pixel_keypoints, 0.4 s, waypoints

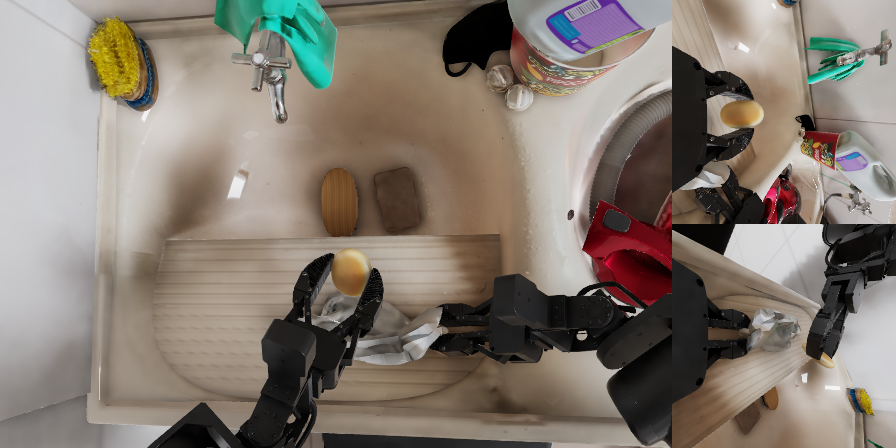R 132 152 844, -75 15 65, 15 -91 39, 13. L 19 63 785, 38 -71 59, 92 30 -24, 54. Camera 850, -16 -10 -98

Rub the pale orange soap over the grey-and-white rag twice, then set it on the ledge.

R670654500591672502593648498 L507613482562521488539505476
